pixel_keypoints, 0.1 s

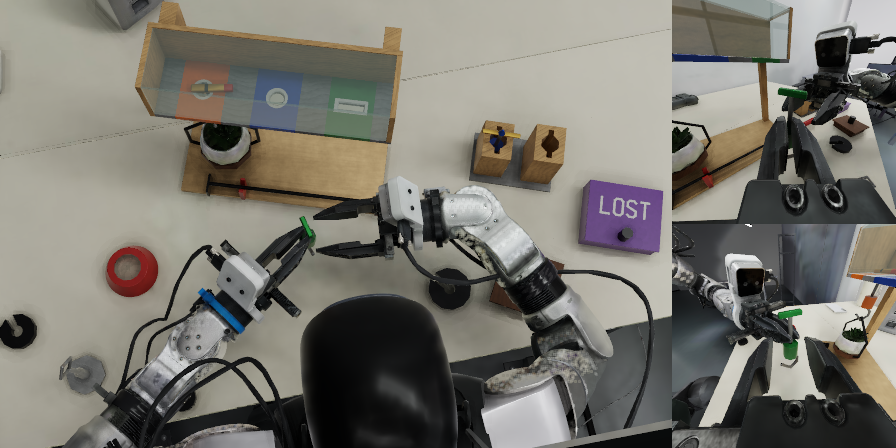R -13 12 969, -99 12 4, -10 -95 30, 33. L -37 15 970, 68 -70 20, 73 66 -18, 4. Camera 1085, 0 -27 -96

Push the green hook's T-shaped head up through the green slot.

R588489519494559511483490513 L379627500467539497456519497
